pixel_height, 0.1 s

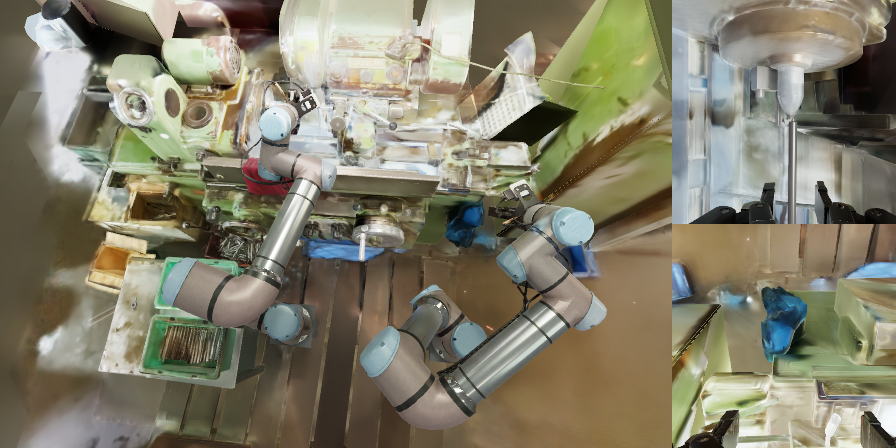R 469 955 358, 3 89 46, -99 -3 11, 88. L -171 930 727, 7 71 70, 8 -71 70, 33. Camera 1363, -5 95 32, 100 5 0

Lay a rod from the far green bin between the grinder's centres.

L294112477500500500542
